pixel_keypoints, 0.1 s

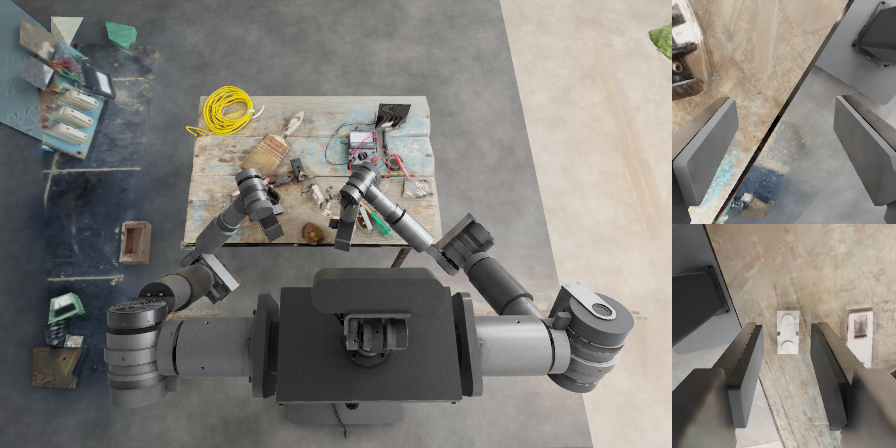R 33 34 1249, -1 35 94, 23 -91 34, 22. L -198 6 1165, -1 36 93, 51 81 -31, 44. Camera 1203, 1 -35 -94

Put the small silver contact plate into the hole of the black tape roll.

R512496502510523504512509501 L426479500439518499427488501
